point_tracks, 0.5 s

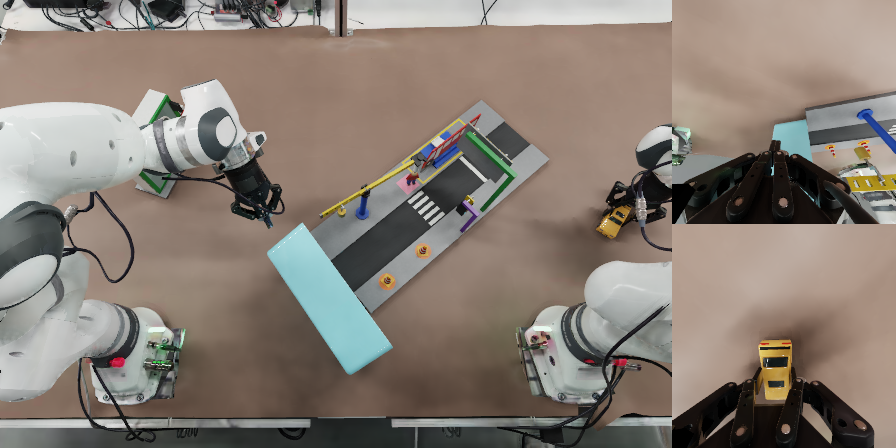R 762 -17 1085, -16 53 83, 79 57 -21, 43. L -164 -5 970, 27 75 60, 90 -42 12, 0. Camera 1045, -1 -34 -94
0: (652.0, 191.4, 0.985)
1: (604.9, 211.2, 1.092)
2: (626.7, 224.4, 1.079)
10: (248.9, 181.9, 0.898)
11: (272.5, 220.4, 0.971)
12: (264.9, 223.8, 0.969)

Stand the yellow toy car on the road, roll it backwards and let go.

0: (652.3, 191.0, 0.985)
1: (612.1, 215.0, 1.087)
2: (620.0, 219.8, 1.082)
10: (248.9, 182.0, 0.898)
11: (272.5, 220.5, 0.971)
12: (264.9, 223.9, 0.969)
